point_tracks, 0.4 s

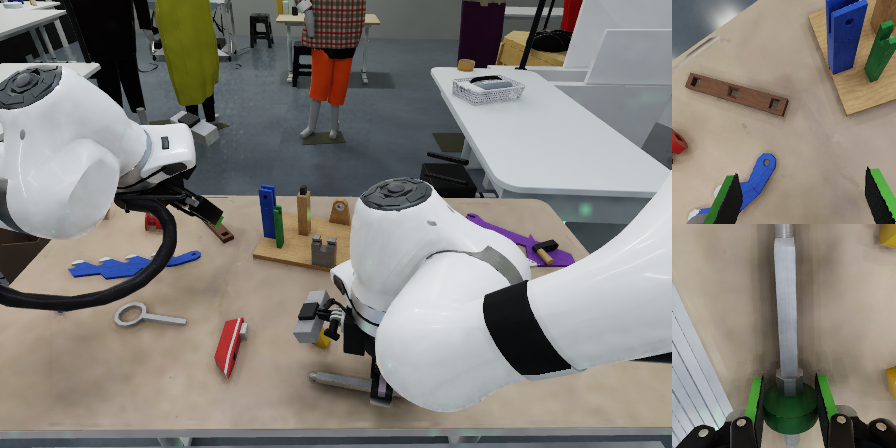R 69 243 567, 1 80 60, 19 -59 78, 40. L -251 -20 689, 17 33 93, 88 38 -30, 88. Camera 557, 2 -79 -61
0: (387.7, 335.4, 0.495)
1: (379.9, 403.9, 0.543)
2: (383.8, 366.9, 0.590)
10: (159.9, 185.2, 0.578)
11: (222.7, 224.1, 0.673)
12: (177.7, 202.6, 0.705)

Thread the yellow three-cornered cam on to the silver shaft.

0: (387.7, 335.3, 0.495)
1: (381.3, 390.8, 0.559)
2: (382.6, 378.4, 0.575)
10: (159.9, 185.2, 0.578)
11: (221.7, 223.6, 0.673)
12: (178.6, 203.1, 0.704)
